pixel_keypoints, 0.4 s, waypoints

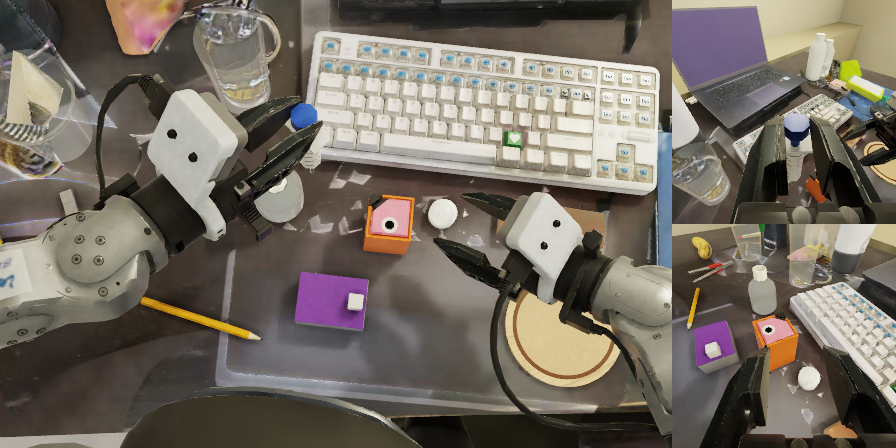R 109 -1 648, -78 -39 50, 53 -83 17, 41. L -26 -75 524, 73 -59 33, 67 71 -22, 19. Camera 729, 0 -23 -97

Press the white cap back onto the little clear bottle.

R759556524624542556659457558 L256454478387287490365265482
